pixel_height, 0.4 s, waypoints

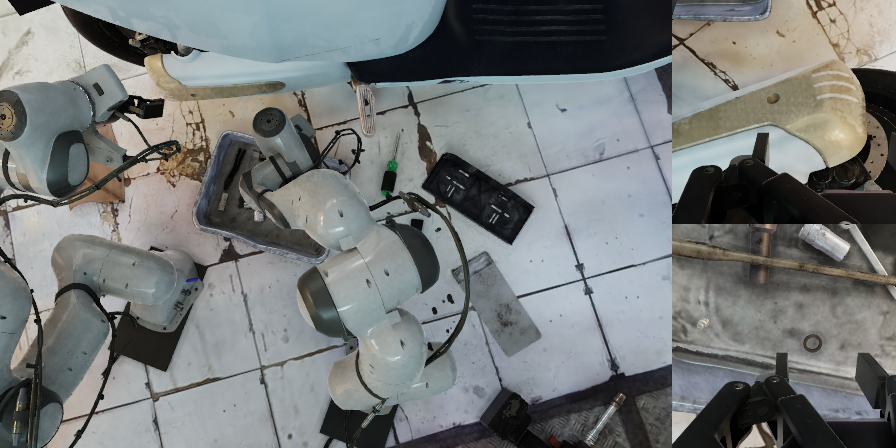R -157 1275 341, 1 100 -1, -100 1 8, 55. L -425 944 403, 17 88 45, -95 2 32, 88. Camera 1338, -3 99 14, 100 3 0

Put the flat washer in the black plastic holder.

R293171018501499500501
